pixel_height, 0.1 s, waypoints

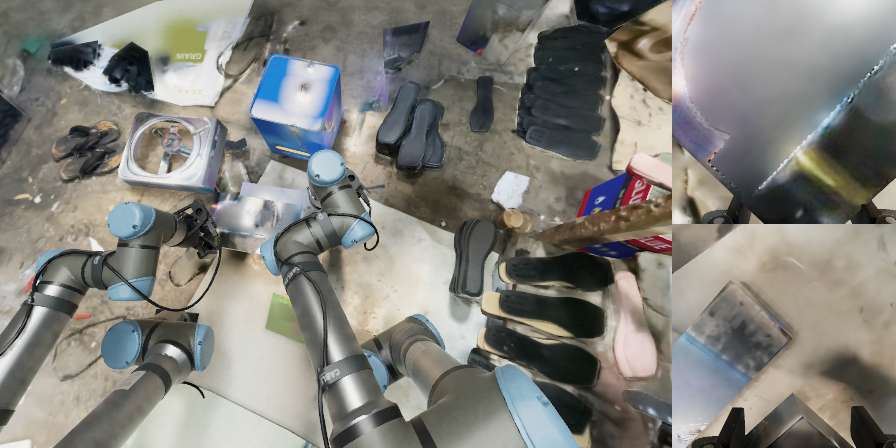R -75 827 217, -7 100 -6, 56 -1 -83, 71. L -419 833 154, 7 100 5, 57 1 -82, 66. Camera 980, -5 97 23, 100 5 0

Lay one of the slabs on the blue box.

R325213167501498501472 L210235163501498498478
